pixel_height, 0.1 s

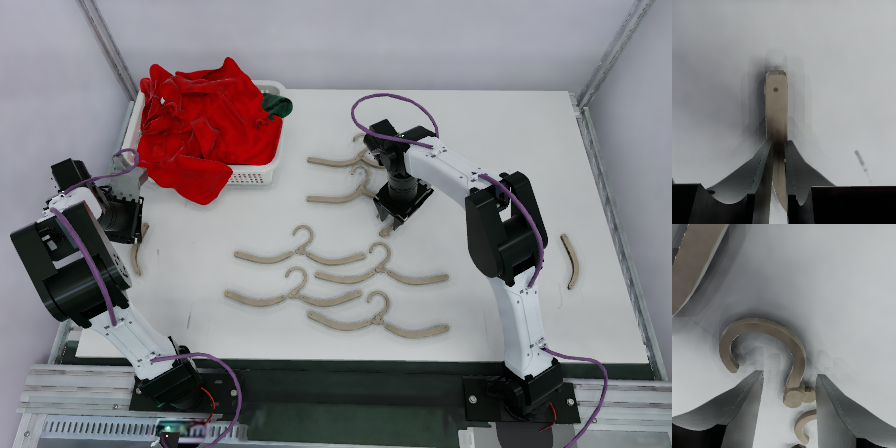R 112 925 524, 12 99 11, 70 -1 -71, 33. L -444 927 488, 11 89 44, 98 -2 -22, 11. Camera 947, -1 87 48, 100 1 0

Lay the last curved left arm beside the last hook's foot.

R401209071501497501499 L133224072501495501489
